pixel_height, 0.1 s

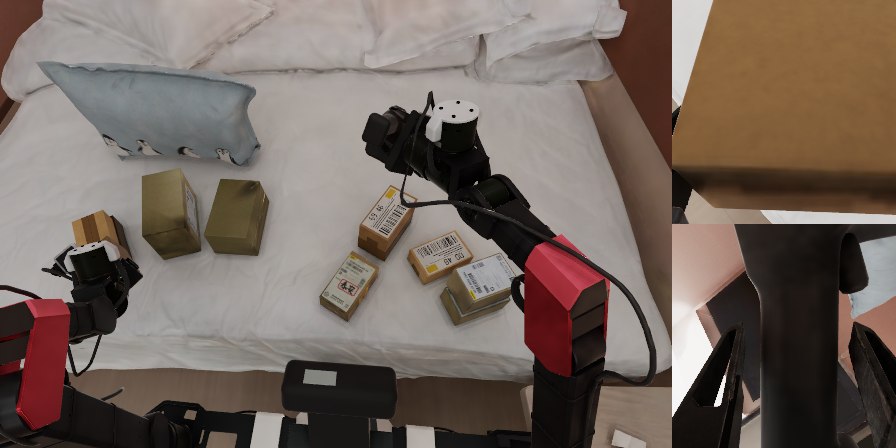R 82 488 499, -45 27 85, -40 79 -47, 44. L -477 726 319, -49 67 55, 67 -12 73, 83. Camera 919, -2 85 52, 100 2 0

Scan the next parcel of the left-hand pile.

R388126431500500500456 L123283195494496492460
